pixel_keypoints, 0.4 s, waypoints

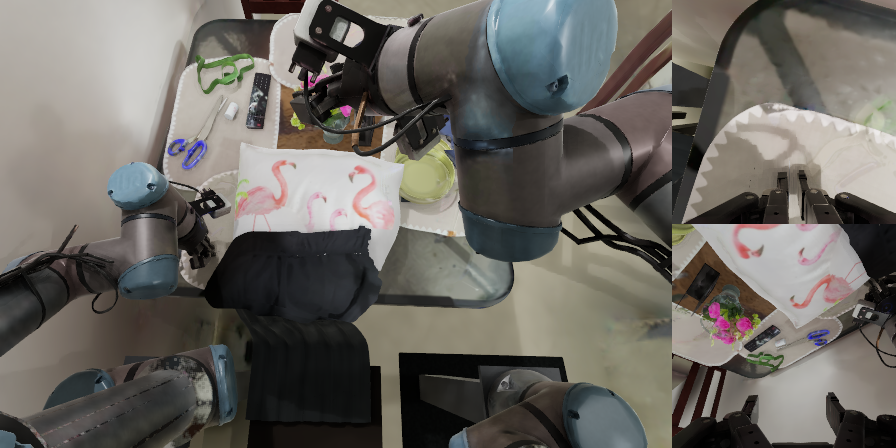R -24 -185 451, -52 -26 81, -73 63 -26, 64. L -295 61 780, 1 38 92, -22 -90 38, 11. Camera 760, 0 -39 -92

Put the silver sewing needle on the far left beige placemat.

R537283500506270501458321499 L353512504373529505375551501
